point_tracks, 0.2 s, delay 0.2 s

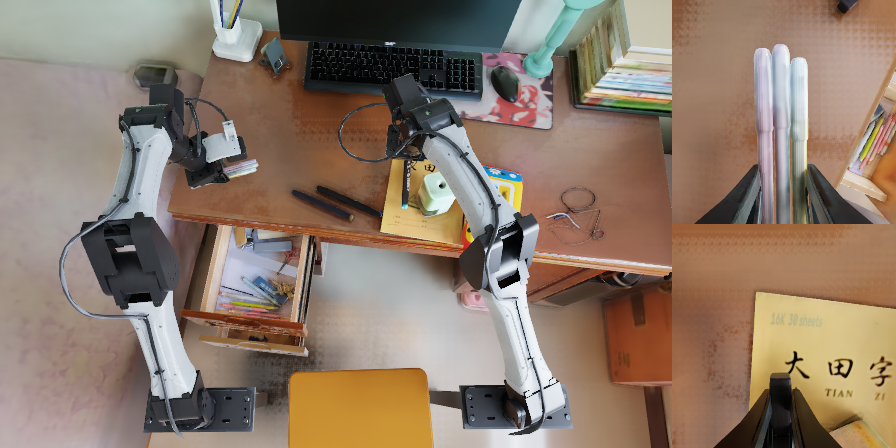R 161 -166 958, 8 0 100, 99 9 -8, 13. L -247 -112 937, 35 21 91, 31 89 -33, 29. Camera 921, 0 -35 -94
0: (413.9, 138.9, 0.838)
1: (401.0, 148.9, 0.959)
2: (416.1, 150.0, 0.956)
10: (185.5, 152.3, 0.828)
11: (225.0, 181.9, 0.929)
12: (219.9, 162.8, 0.945)

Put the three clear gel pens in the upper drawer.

0: (396.0, 143.6, 0.820)
1: (385.6, 152.3, 0.940)
2: (394.8, 151.2, 0.940)
10: (185.1, 182.3, 0.814)
11: (223.7, 203.9, 0.919)
12: (221.6, 195.8, 0.926)
